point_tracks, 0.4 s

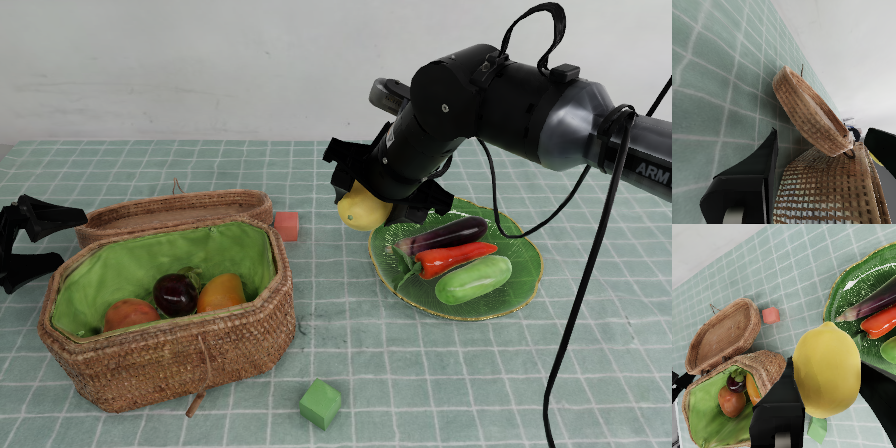R 37 -25 544, -27 35 90, 90 41 12, 62. L -356 20 597, 57 -13 81, 61 -60 -52, 93. Camera 517, 1 -74 -68
0: (409.3, 154.3, 0.436)
1: (336.1, 188.9, 0.539)
2: (397.7, 217.4, 0.549)
10: (-52.0, 256.3, 0.500)
11: (77.3, 213.0, 0.568)
12: (51.0, 263.4, 0.627)

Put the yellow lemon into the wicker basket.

0: (353.6, 157.8, 0.411)
1: (273.9, 193.3, 0.500)
2: (331.4, 215.3, 0.524)
10: (-51.9, 256.4, 0.500)
11: (77.6, 212.9, 0.568)
12: (50.9, 263.8, 0.627)
